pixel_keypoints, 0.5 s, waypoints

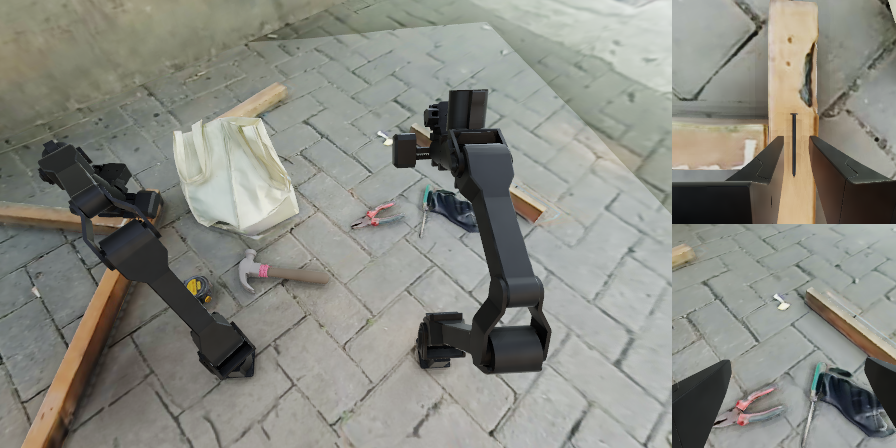R 197 -163 746, -4 -33 94, 100 -5 2, 86. L -495 -25 882, 2 30 95, 100 5 -3, 16. Camera 827, 1 -53 -85

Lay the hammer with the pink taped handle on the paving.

R615395500 L318482458351498472325514456
